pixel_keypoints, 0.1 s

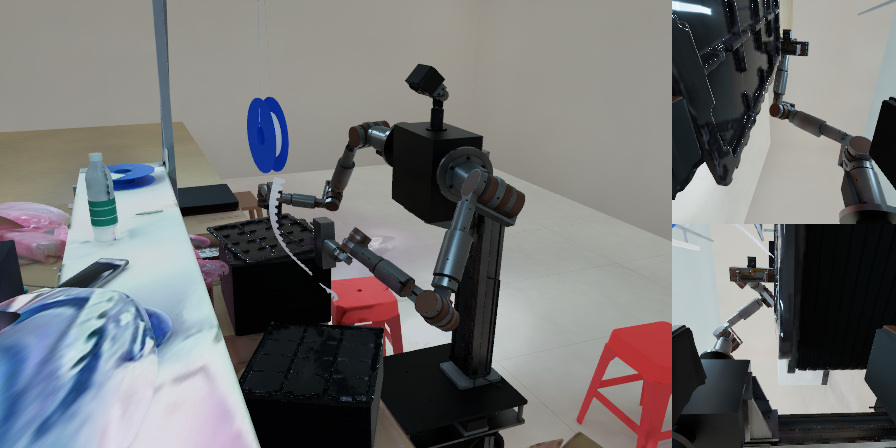R -221 -53 2351, 33 38 -86, -6 92 39, 72. L -67 36 1923, -31 -20 93, -4 -97 -23, 72. Camera 1774, 0 -94 -34

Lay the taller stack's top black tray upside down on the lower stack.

R439466500445464500446496500 L490528499
